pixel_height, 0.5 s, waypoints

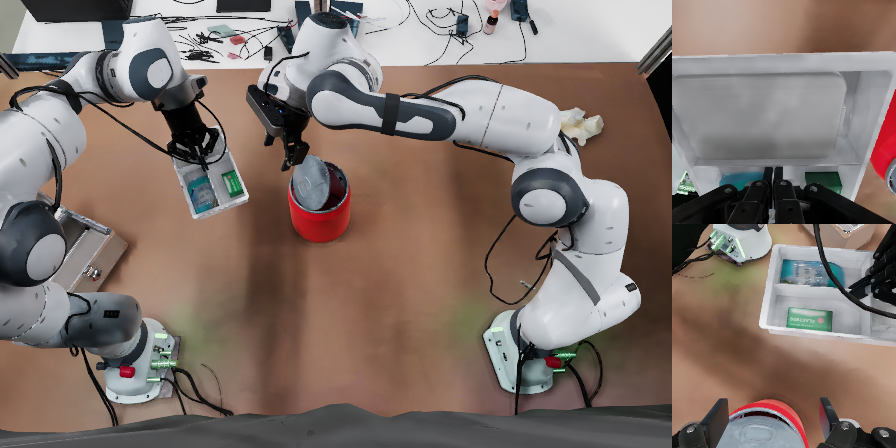R -131 870 551, -36 90 -24, -54 0 84, 77. L -324 938 568, 16 91 -39, 91 1 41, 3. Camera 1245, 1 92 40, 100 -1 0

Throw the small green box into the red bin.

R277156376500500500501 L236160324500483499498
